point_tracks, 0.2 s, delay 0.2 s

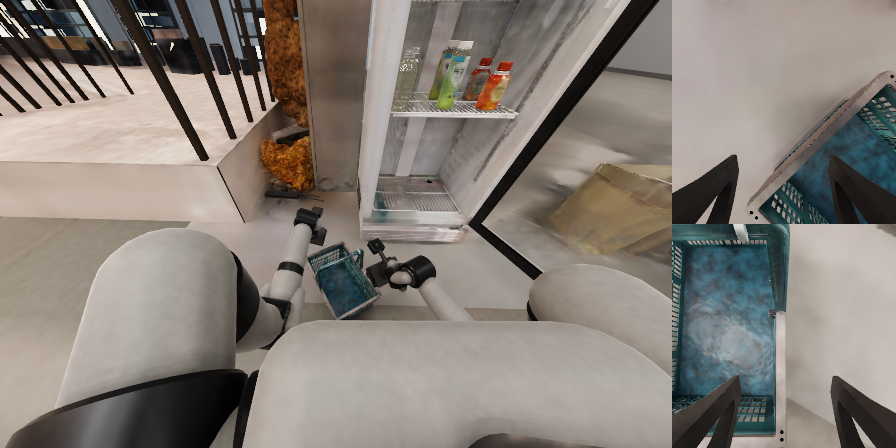R 142 174 686, -25 25 94, 89 -33 33, 57. L -85 64 799, 13 33 94, 96 19 -20, 57. Base. Camera 813, 0 -70 -71
0: (392.3, 271.3, 0.574)
1: (366.0, 276.2, 0.674)
2: (383.4, 267.4, 0.699)
10: (308.5, 230.7, 0.686)
11: (324.5, 240.9, 0.791)
12: (307.5, 237.1, 0.806)
base: (0.000, 0.000, 0.000)

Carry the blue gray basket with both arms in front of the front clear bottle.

0: (391.8, 273.4, 0.580)
1: (365.9, 278.1, 0.680)
2: (383.3, 269.0, 0.705)
10: (303.6, 236.1, 0.692)
11: (323.0, 247.1, 0.787)
12: (308.0, 239.7, 0.816)
